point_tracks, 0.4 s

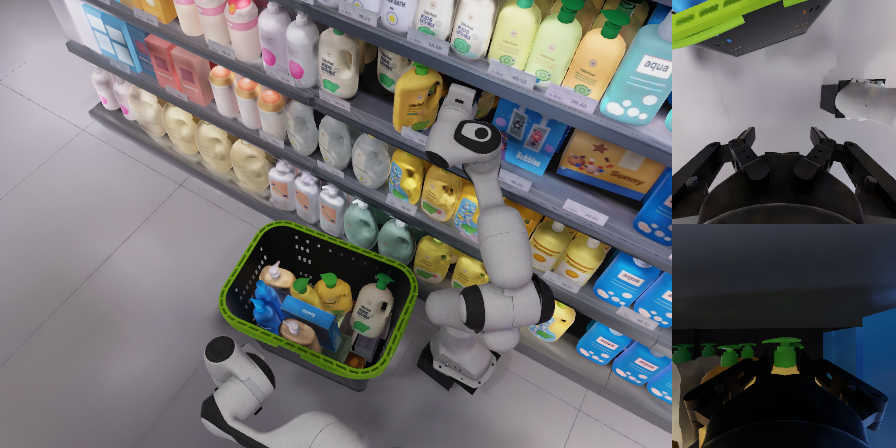R 386 -444 1499, 41 -87 26, 90 36 -23, 31. L -253 473 1541, 3 59 81, 74 54 -41, 85. Camera 1991, 0 -55 -83
0: (466.3, 92.4, 1.467)
1: (473.0, 52.7, 1.505)
2: (491.8, 58.3, 1.493)
10: (235.3, 382.5, 1.444)
11: (255.9, 411.7, 1.519)
12: (230.0, 386.0, 1.563)

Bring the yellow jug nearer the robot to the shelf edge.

0: (466.7, 90.0, 1.459)
1: (476.3, 50.6, 1.494)
2: (489.8, 54.6, 1.485)
